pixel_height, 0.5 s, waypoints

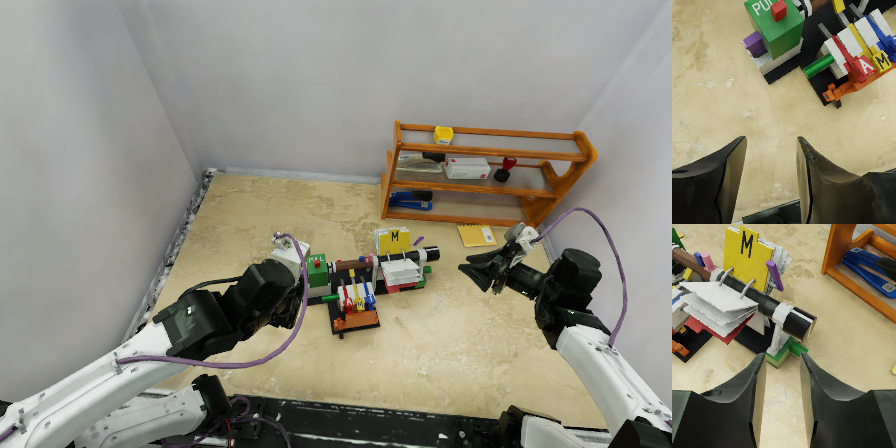R 307 621 381, -69 18 70, 71 0 70, 27. L -88 615 286, 29 67 68, 92 1 -40, 40. Camera 819, 1 79 62, 100 -2 0

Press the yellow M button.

R468262198500500500501 L290301202498501501501
